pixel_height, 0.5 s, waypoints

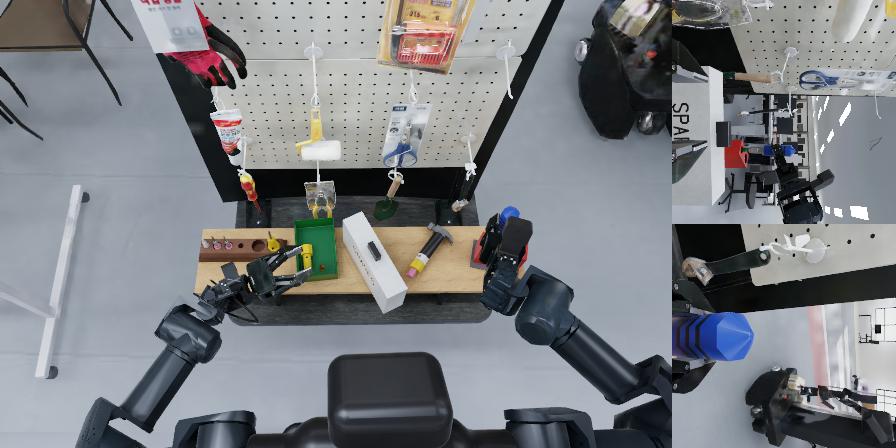R 363 970 478, 31 38 87, 94 -1 -34, 34. L -97 1001 403, 90 -4 43, 43 2 -90, 50. Camera 1322, -2 90 44, 100 2 0

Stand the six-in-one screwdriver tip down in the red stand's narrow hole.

R503228334499500500466 L302264306496500502500
